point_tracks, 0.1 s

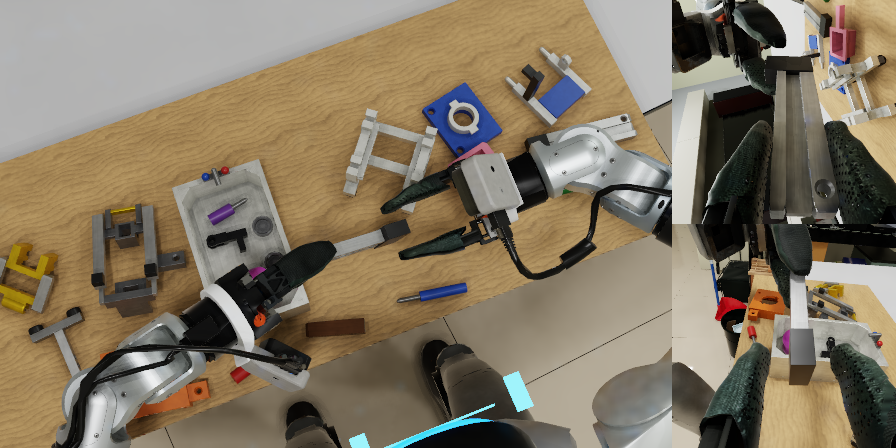R 61 5 782, -92 37 13, -35 -92 15, 37. L -20 31 767, 76 -51 40, -31 25 92, 29. Camera 951, 0 -26 -97
0: (523.3, 180.5, 0.767)
1: (412.8, 257.2, 0.778)
2: (390.7, 201.3, 0.786)
10: (207.0, 330.8, 0.719)
11: (307.3, 263.0, 0.790)
12: (322.6, 251.5, 0.745)

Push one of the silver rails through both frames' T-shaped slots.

0: (516.9, 183.3, 0.768)
1: (406.6, 259.5, 0.780)
2: (385.0, 204.7, 0.788)
10: (207.1, 330.8, 0.719)
11: (311.7, 259.9, 0.776)
12: (318.0, 255.2, 0.758)
